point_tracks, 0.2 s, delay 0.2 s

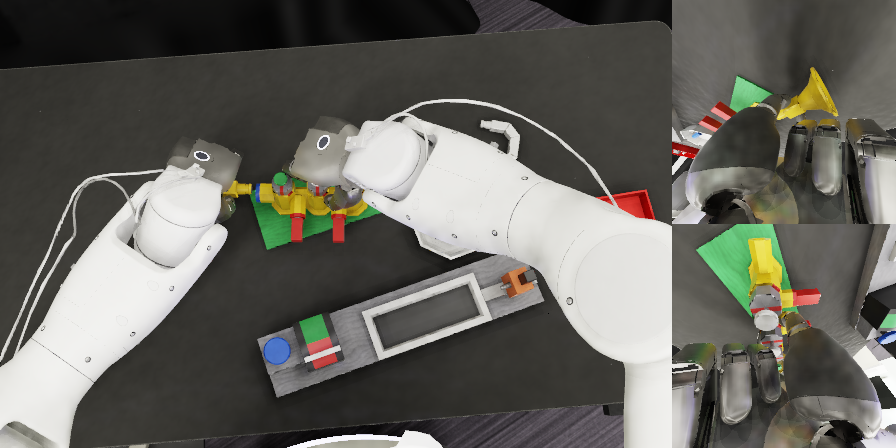R -23 -52 927, -1 25 97, 69 71 -18, 30, tips -50 -79 199, -47 -117 198, -28 -76 99, -8 -78 92, 10 -84 81. L -159 -51 955, -7 24 97, -5 -97 24, 18, tips -41 86 197, -40 114 198, -19 77 101, 2 79 94, 19 86 84. Camera 956, 0 -25 -97
0: (318.3, 158.9, 0.811)
1: (308.3, 176.1, 0.932)
2: (331.8, 200.0, 0.923)
3: (-0.050, -0.079, 0.199)
4: (-0.047, -0.117, 0.198)
5: (-0.028, -0.076, 0.099)
6: (-0.008, -0.078, 0.092)
7: (0.010, -0.084, 0.081)
10: (220.1, 162.5, 0.839)
11: (228.7, 177.5, 0.959)
12: (229.0, 202.1, 0.950)
13: (-0.041, 0.086, 0.197)
14: (-0.040, 0.114, 0.198)
15: (-0.019, 0.077, 0.101)
16: (0.002, 0.079, 0.094)
17: (0.019, 0.086, 0.084)

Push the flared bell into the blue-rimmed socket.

0: (318.4, 158.7, 0.811)
1: (315.4, 183.0, 0.929)
2: (324.8, 192.7, 0.926)
10: (223.1, 166.2, 0.840)
11: (232.2, 186.5, 0.959)
12: (232.3, 199.4, 0.954)
